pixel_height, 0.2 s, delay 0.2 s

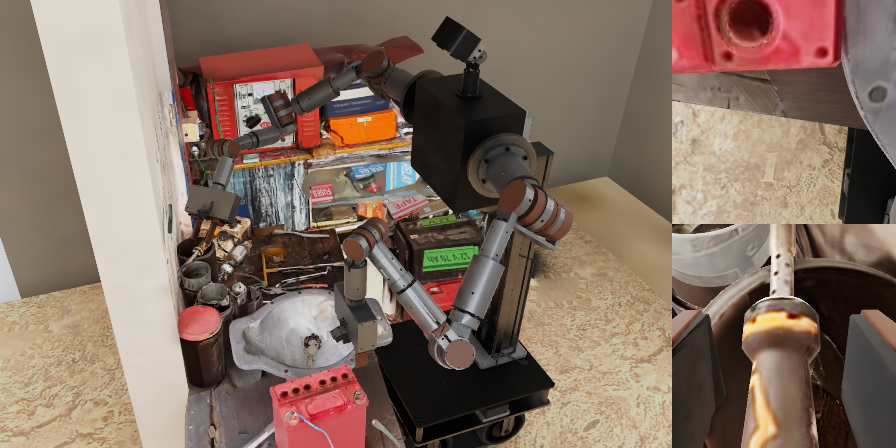R -390 1141 1601, -27 64 -72, -94 0 35, 34. L 42 1099 1103, 1 100 -1, -34 1 94, 72. Camera 1358, 0 56 83, 100 0 0

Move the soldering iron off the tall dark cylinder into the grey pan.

R202241203500499500498 L355350259500500500500
